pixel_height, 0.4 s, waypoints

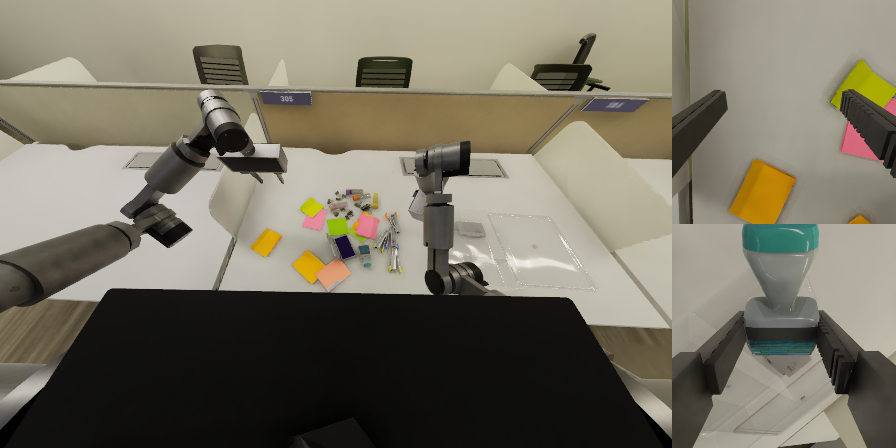R 347 532 407, 52 83 21, 46 -48 75, 37. L -222 466 475, 1 94 33, 100 0 -2, 68. Base. Head 0 58. Camera 637, 0 84 54, 100 0 0

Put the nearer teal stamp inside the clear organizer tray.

R463235104452507525488 L272181171500500500501 B500500500 E500499
